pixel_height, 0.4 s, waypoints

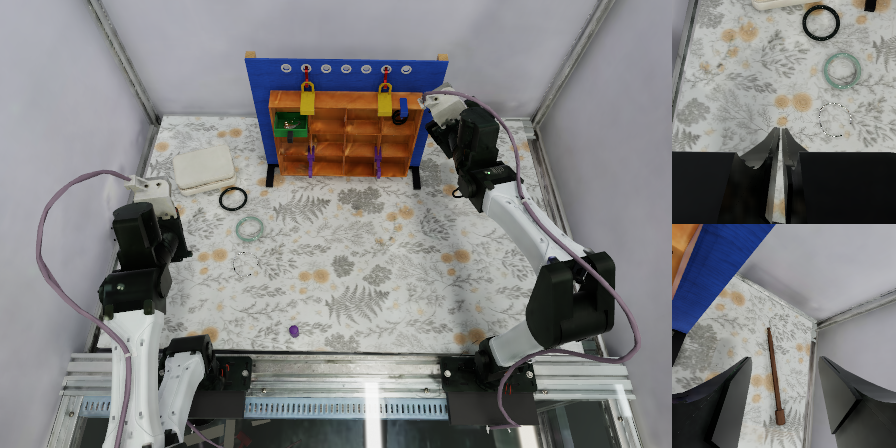R 284 706 651, 5 29 96, 77 -62 14, 57. L -317 753 404, -13 56 82, 99 2 15, 4. Camera 981, 0 87 50, 100 0 0

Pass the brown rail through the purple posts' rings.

R518149216440505510500 L176235227500500500499
